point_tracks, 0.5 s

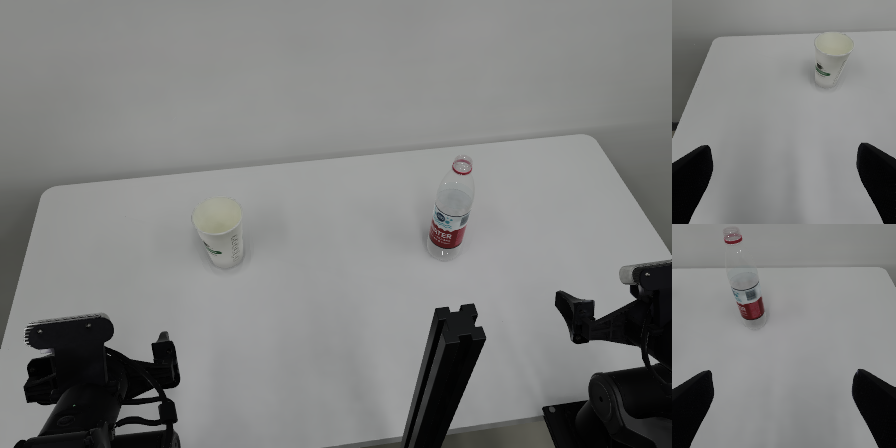R 341 90 719, -20 -28 94, 98 -13 17, 100. L -258 147 662, -16 -25 96, 99 -10 14, 100. Camera 834, 0 -64 -77
0: (674.2, 339.0, 0.607)
1: (559.9, 301.5, 0.709)
2: (644.0, 287.4, 0.729)
10: (89.8, 405.1, 0.547)
11: (168.6, 341.8, 0.670)
12: (62.8, 355.5, 0.654)

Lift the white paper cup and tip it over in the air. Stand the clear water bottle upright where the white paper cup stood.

0: (635.7, 308.8, 0.660)
1: (531.7, 276.9, 0.757)
2: (608.6, 258.7, 0.781)
10: (118.9, 356.4, 0.616)
11: (193.0, 308.4, 0.735)
12: (98.9, 312.2, 0.727)
